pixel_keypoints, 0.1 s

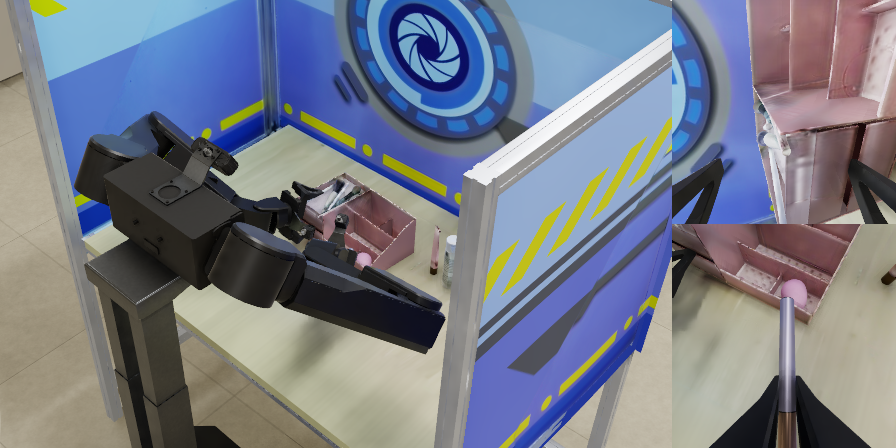R 10 99 2097, 22 20 95, 94 21 -26, 12. L -54 -35 2273, 76 -13 64, -23 87 45, 97. Camera 1513, 0 -78 -63

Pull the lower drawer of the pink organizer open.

R493551500499562500510565500 L441489502475510502485449503
